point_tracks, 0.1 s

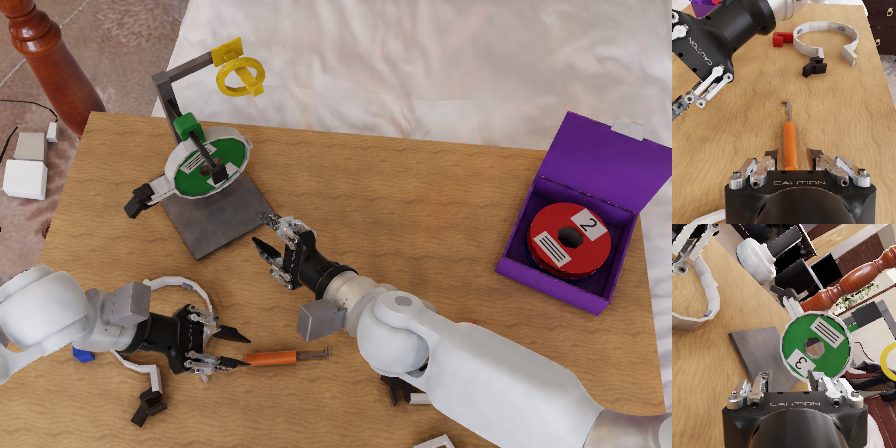R -117 6 997, -65 -44 62, 17 -87 -46, 46. L -134 187 955, 71 30 64, 6 88 -48, 34. Camera 1076, 0 -48 -88
0: (308.3, 266.2, 0.923)
1: (256.6, 246.6, 1.012)
2: (261.5, 208.6, 0.982)
10: (172.6, 336.5, 0.878)
11: (243.9, 370.8, 0.942)
12: (244.2, 334.5, 0.968)

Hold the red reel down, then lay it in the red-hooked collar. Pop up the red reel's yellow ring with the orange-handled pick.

0: (343.8, 264.2, 0.908)
1: (289.4, 251.6, 1.002)
2: (299.2, 209.2, 0.981)
10: (171.4, 335.0, 0.877)
11: (242.9, 369.4, 0.941)
12: (243.0, 332.3, 0.968)
